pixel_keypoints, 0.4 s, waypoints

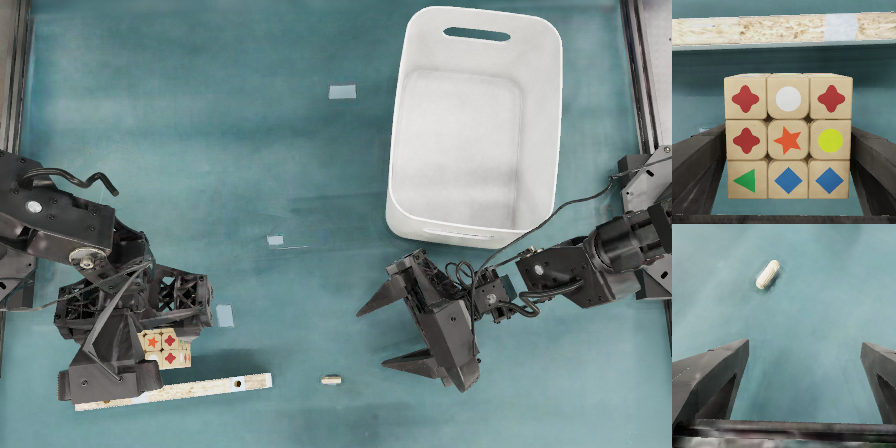R 48 138 753, -81 42 41, -45 -89 2, 61. L -201 129 708, 3 58 82, -100 9 -2, 56. Camera 810, -1 -22 -97

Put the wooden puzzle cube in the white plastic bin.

R628617500 L368465365384588382437545390
